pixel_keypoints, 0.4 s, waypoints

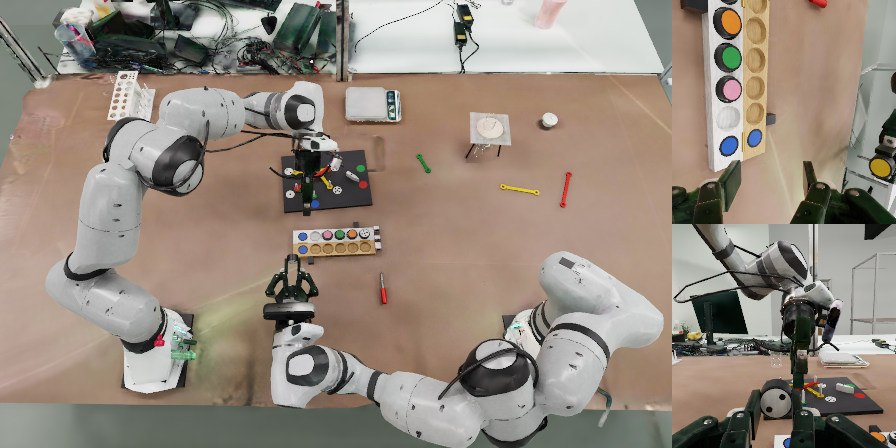R -114 105 1198, -3 -89 45, 100 -3 1, 29. L -85 -39 1321, -3 97 23, 8 23 -97, 55. Camera 1286, 0 -45 -89

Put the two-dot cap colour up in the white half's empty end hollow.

R456626501454560501461560501 L466407522465462480468472488
